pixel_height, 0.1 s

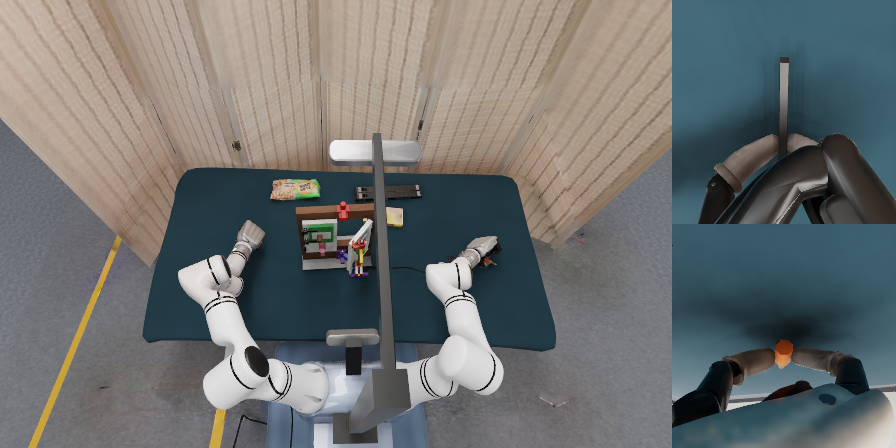R 557 1240 586, 57 78 -24, 36 2 93, 13, tips 14 96 114, 5 114 148, -8 78 94, -25 82 77, -43 76 77. L -312 1223 636, -8 100 -1, 41 4 91, 5, tips 15 98 109, 43 105 137, 34 75 79, 51 74 70, 61 80 51. Camera 1255, 0 86 51, 100 0 0

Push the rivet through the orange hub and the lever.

R488256039503504505487t500500500i500500500l500500500 L256247045502512499495t500500500i500500500
